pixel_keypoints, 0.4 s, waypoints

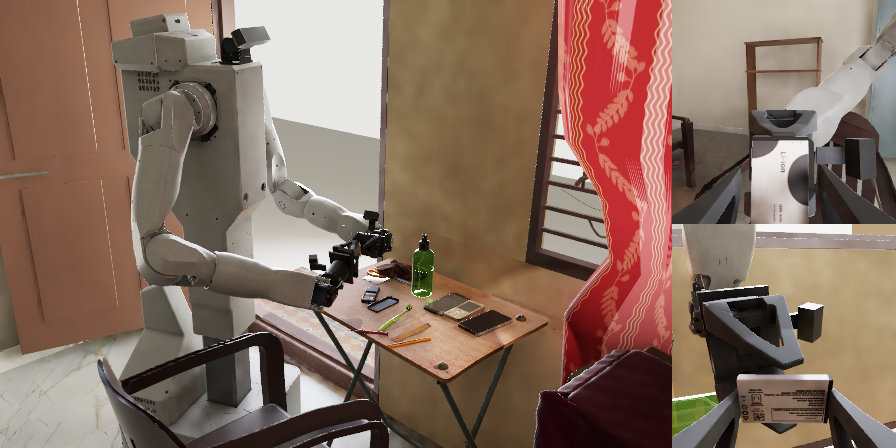R 53 78 1845, 43 -54 72, -12 -83 -55, 53. L 62 68 1860, -44 5 -90, -89 -14 43, 47. Camera 889, 0 -94 -34

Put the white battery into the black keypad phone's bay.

R500576500519552499516526501 L536529500514532498528536502
